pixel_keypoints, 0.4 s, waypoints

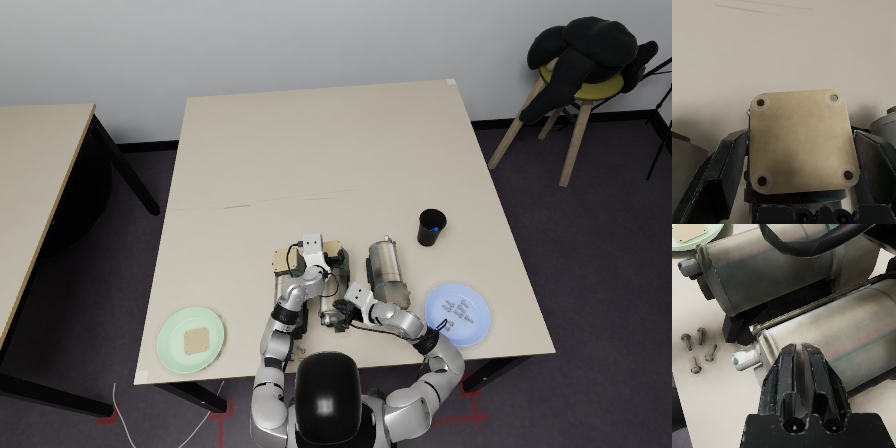R 1 213 1078, -76 -5 64, 44 -77 46, 4. L -21 81 1143, 21 -37 90, 96 -11 -27, 71. Camera 1174, -2 -52 -85

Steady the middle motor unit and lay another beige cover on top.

R537634502497631501503615505 L482574500510540499475546501
